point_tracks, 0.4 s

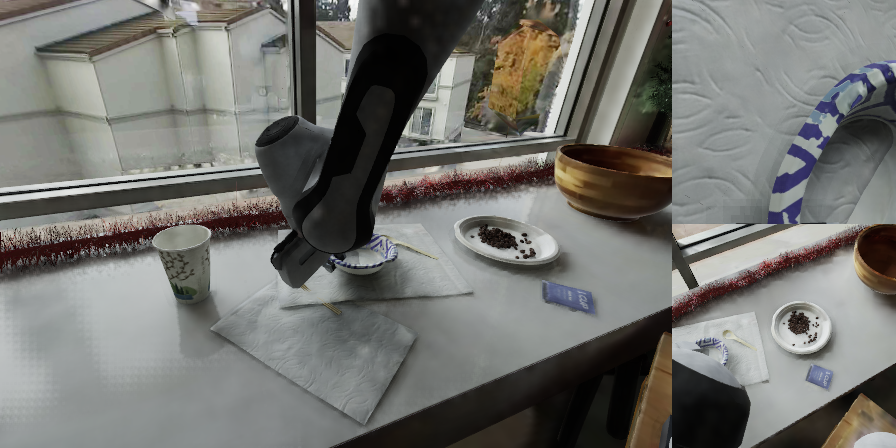R -2 69 658, 28 69 67, 66 -64 39, 15. Camera 405, 2 -89 -46
0: (314.7, 215.8, 0.578)
1: (328.7, 267.0, 0.651)
2: (340.9, 254.4, 0.665)

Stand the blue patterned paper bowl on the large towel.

0: (314.2, 216.0, 0.578)
1: (323.4, 272.3, 0.646)
2: (345.1, 249.8, 0.671)
